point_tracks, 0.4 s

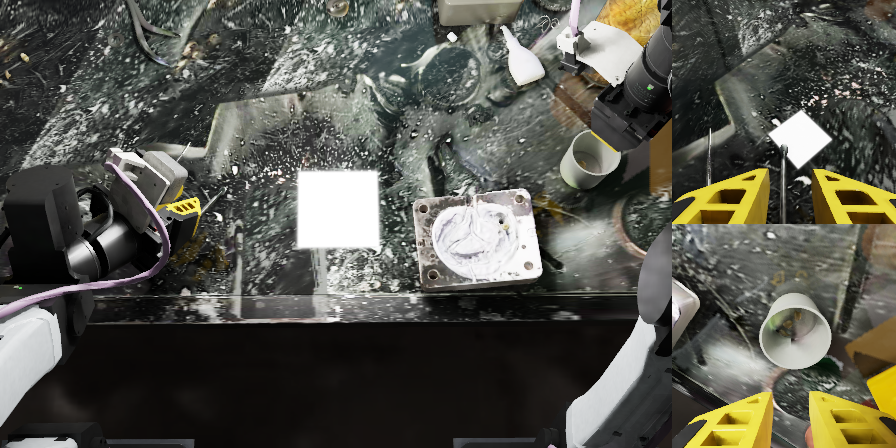R 312 -107 805, -2 33 94, 70 -67 25, 19. L -174 -27 825, 56 -43 71, 76 60 -23, 21. Camera 861, 0 -32 -95
0: (667.3, 68.8, 0.692)
1: (608.2, 138.3, 0.800)
2: (629.8, 115.7, 0.810)
10: (98.2, 248.3, 0.740)
11: (194.9, 210.7, 0.820)
12: (169.0, 189.2, 0.830)

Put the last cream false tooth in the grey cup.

0: (668.4, 67.2, 0.690)
1: (609.7, 136.3, 0.799)
2: (630.7, 114.3, 0.808)
10: (95.5, 241.6, 0.730)
11: (193.5, 202.7, 0.810)
12: (166.4, 180.1, 0.819)
